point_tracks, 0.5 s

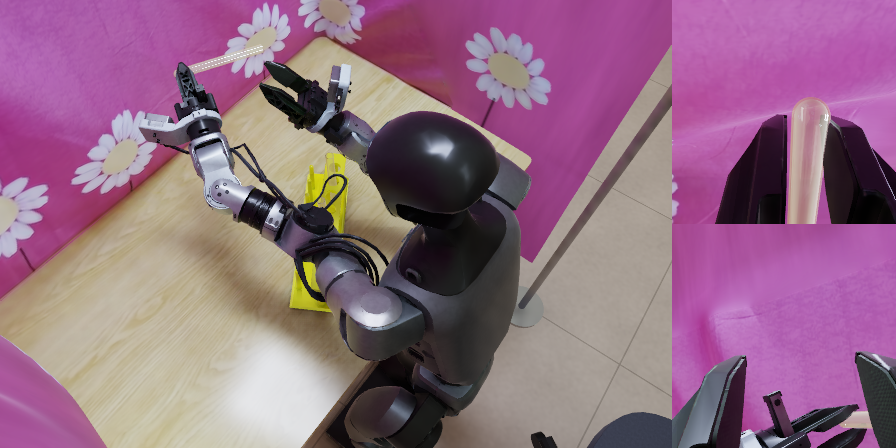R -101 -217 888, -75 -46 -48, 5 -76 65, 46. L -242 -243 956, -35 -89 29, 2 -31 -95, 14. Camera 1027, 2 -51 -86
0: (329.3, 121.5, 0.945)
1: (265.3, 91.6, 0.867)
2: (270.8, 64.9, 0.910)
10: (205.6, 135.3, 0.921)
11: (181.6, 65.5, 0.940)
12: (186.4, 77.2, 0.972)

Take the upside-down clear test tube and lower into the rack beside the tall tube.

0: (314.5, 125.3, 0.941)
1: (266.8, 60.2, 0.885)
2: (267.6, 63.2, 0.948)
10: (205.6, 135.4, 0.921)
11: (182.5, 68.0, 0.946)
12: (185.3, 75.0, 0.965)
